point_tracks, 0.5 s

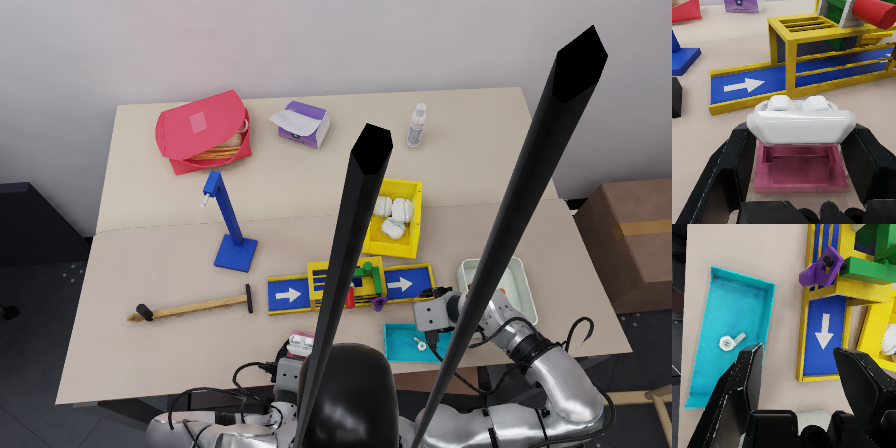R 165 166 920, -44 18 88, -17 -98 11, 47. L -67 243 955, 19 -72 67, 98 18 -8, 53. Camera 1004, 1 -49 -87
0: (464.3, 309.1, 0.814)
1: (425.3, 327.9, 0.916)
2: (418.7, 292.9, 0.923)
10: (286.9, 404.3, 0.875)
11: (320.1, 349.4, 0.952)
12: (284.5, 342.2, 0.958)

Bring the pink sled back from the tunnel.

0: (467.8, 309.9, 0.817)
1: (427.5, 328.5, 0.917)
2: (422.2, 293.4, 0.926)
10: (289.0, 404.3, 0.875)
11: (319.8, 348.7, 0.951)
12: (289.7, 342.4, 0.957)
